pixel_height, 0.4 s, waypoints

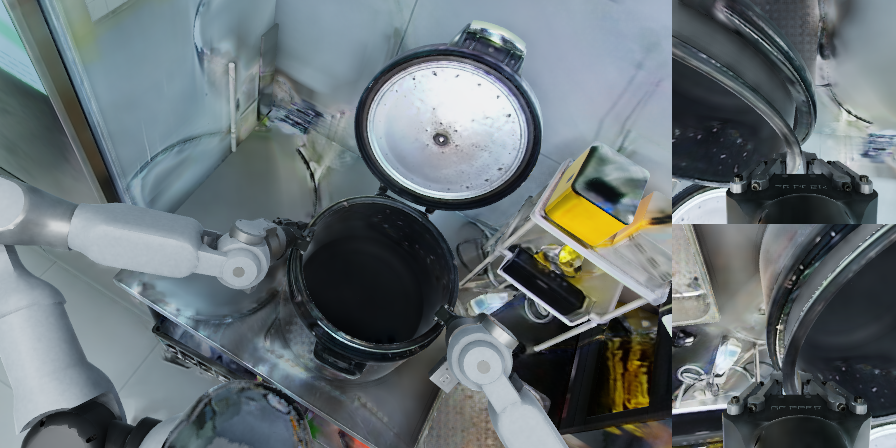R 415 866 324, 23 80 55, -82 -15 55, 18. L 109 866 501, 48 64 59, -83 13 54, 18. Camera 1196, 16 85 51, 98 -19 0

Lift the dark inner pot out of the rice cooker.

R482276504503501498482 L321179506503500498482
